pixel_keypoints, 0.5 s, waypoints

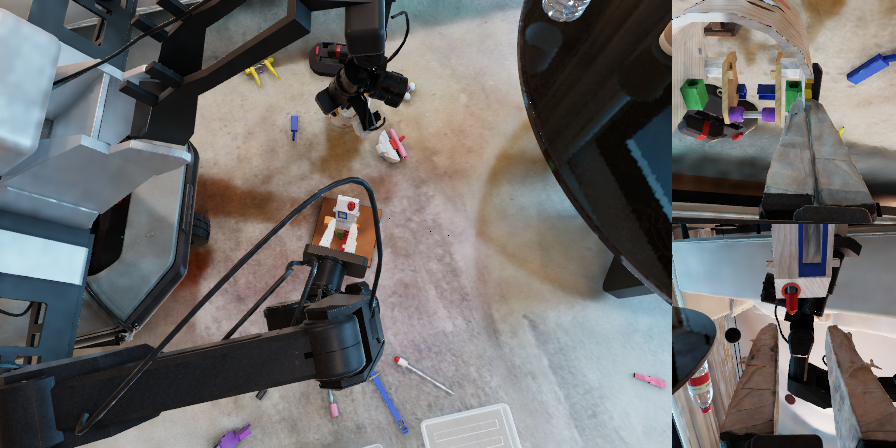R 12 6 819, 22 -79 58, -97 -23 6, 26. L -7 -275 1036, -22 3 97, -80 57 -20, 4. Camera 987, 0 -33 -94

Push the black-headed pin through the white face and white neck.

R456650470488602520463585519 L523301407505343416508333415
